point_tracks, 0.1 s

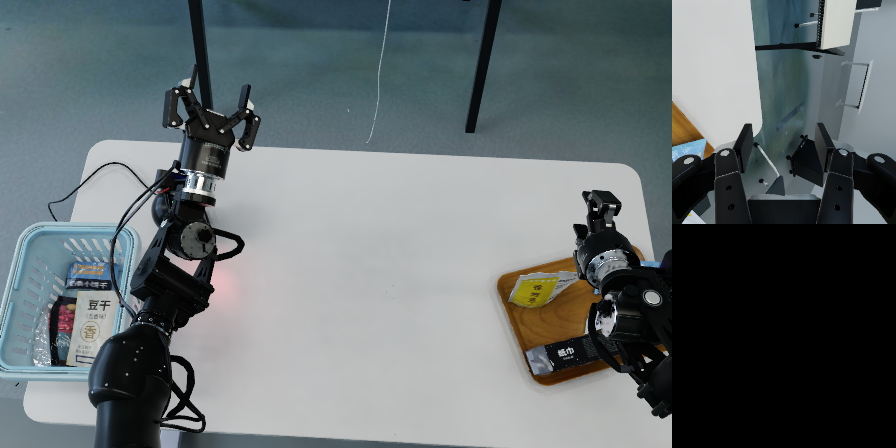R 403 -20 1007, 10 -52 85, 5 -85 -53, 58. L -179 -233 975, 18 -98 10, -79 -20 -57, 87. Camera 1167, 0 -43 -90
0: (604.8, 253.6, 0.905)
1: (579.1, 232.3, 1.028)
2: (591.8, 190.7, 0.986)
10: (206.0, 149.2, 0.963)
11: (189.6, 63.0, 0.944)
12: (251.4, 86.4, 1.005)

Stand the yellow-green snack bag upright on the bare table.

0: (590.0, 254.8, 0.907)
1: (570.2, 240.8, 1.029)
2: (575.6, 200.5, 0.999)
